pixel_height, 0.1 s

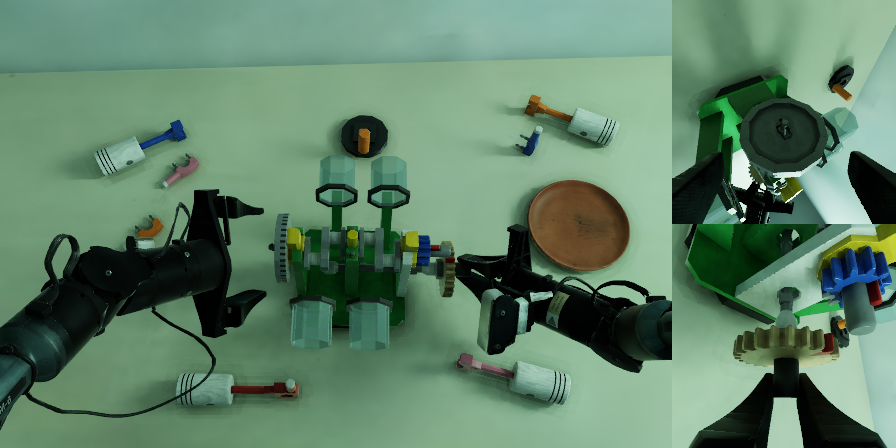R 171 794 320, -65 51 57, 2 -74 67, 18. L -110 693 301, 53 70 47, -2 -55 84, 96. Camera 855, -1 90 44, 100 1 0

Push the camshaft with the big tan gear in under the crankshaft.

R462268061500500501482 L251254161500500500500
